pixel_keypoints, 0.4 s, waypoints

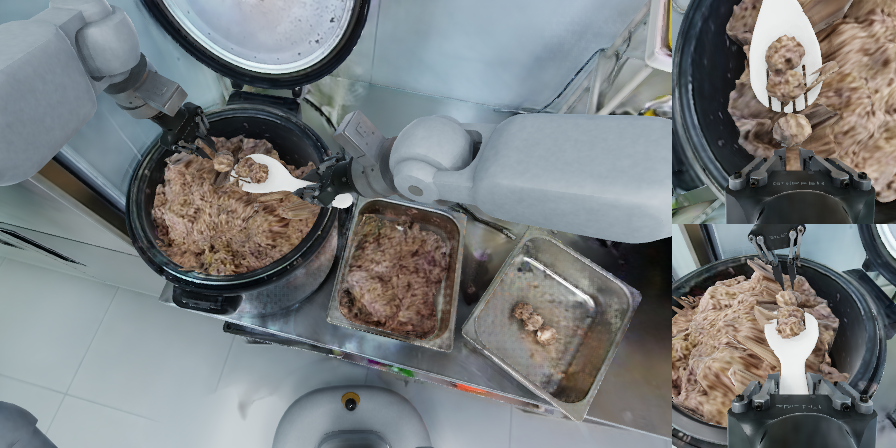R -65 -69 666, -60 2 80, 46 -81 37, 32. L -248 -140 731, 20 30 93, -50 85 -17, 16. Camera 876, 0 -40 -91

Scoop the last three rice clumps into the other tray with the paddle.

R505432500461450509467438492 L345350499376410499386388499
